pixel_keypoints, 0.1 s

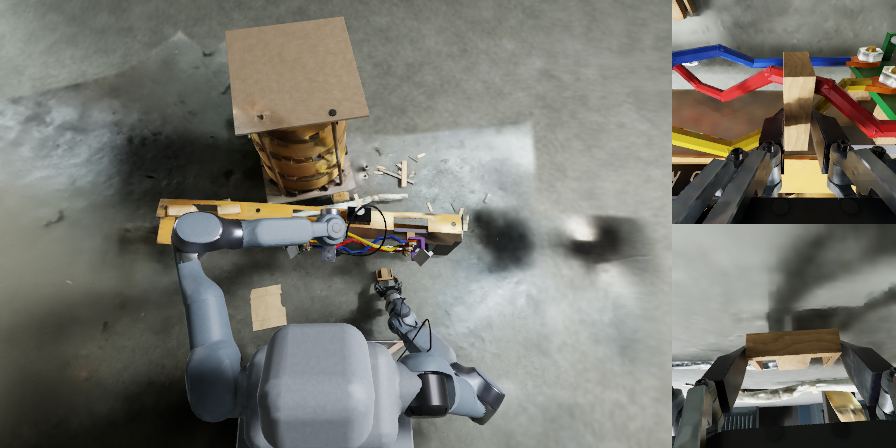R 214 237 1534, -9 -40 91, -99 10 -5, 72. L -19 53 1285, 0 12 99, -100 -4 1, 20. Camera 1546, 1 -36 -93

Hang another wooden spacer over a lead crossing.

R555605494558579495540581495 L494517500491521500498522500
